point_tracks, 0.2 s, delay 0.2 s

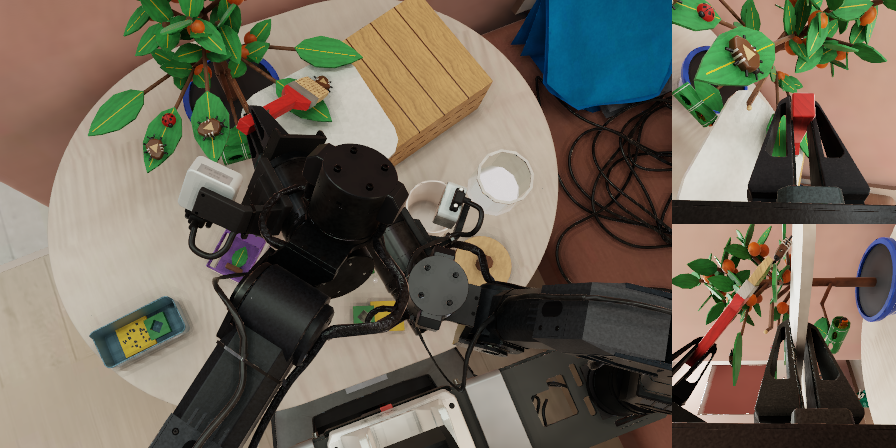R 13 -57 698, -49 -84 22, 1 25 97, 5. L -77 -99 601, -42 -74 53, 39 -67 -63, 12. Camera 910, 0 -22 -98
0: (401.7, 263.5, 0.671)
1: (347.3, 170.0, 0.685)
2: (347.2, 177.2, 0.710)
10: (306.9, 211.6, 0.538)
11: (263.2, 110.4, 0.591)
12: (253.2, 135.4, 0.611)

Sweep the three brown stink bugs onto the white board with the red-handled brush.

0: (401.6, 263.6, 0.671)
1: (347.2, 170.8, 0.688)
2: (347.1, 176.6, 0.707)
10: (309.1, 210.9, 0.537)
11: (262.6, 114.4, 0.593)
12: (256.2, 130.3, 0.606)
